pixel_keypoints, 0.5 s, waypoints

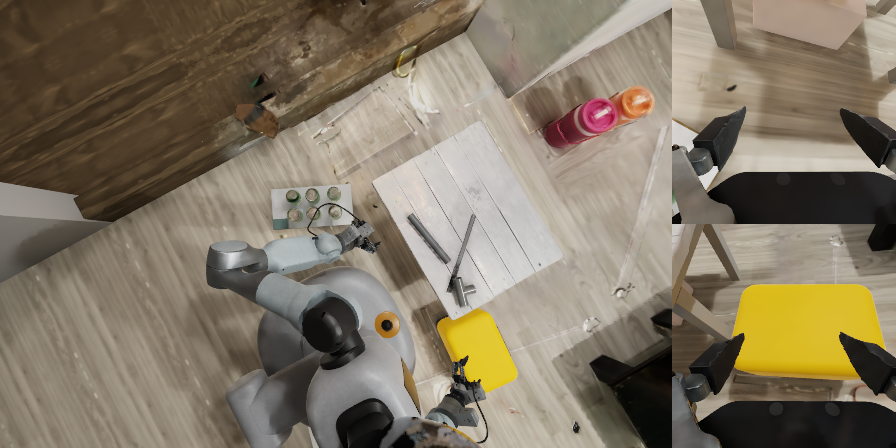R 491 511 1192, 63 -34 70, 46 89 2, 92. L 155 33 1356, 62 -16 77, 52 82 -25, 92. Camera 1501, 0 -5 -100

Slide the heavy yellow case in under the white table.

R613750533618697536630737536 L520522494545531495529496495
